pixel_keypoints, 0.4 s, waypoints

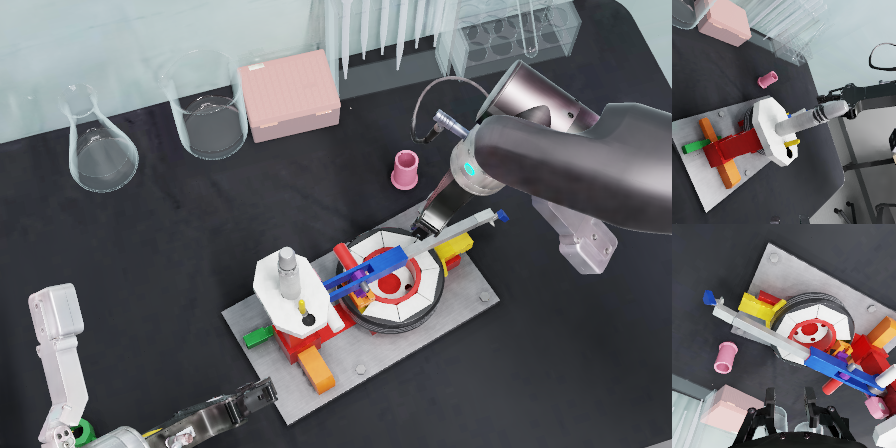R 99 -13 1024, -24 29 93, -53 76 -37, 28. L -77 158 915, 66 -27 70, 64 -28 -71, 19. Camera 1089, 0 -44 -90

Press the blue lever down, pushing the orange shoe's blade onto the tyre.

R634428496605476495568501494 L316835500429748502407756498
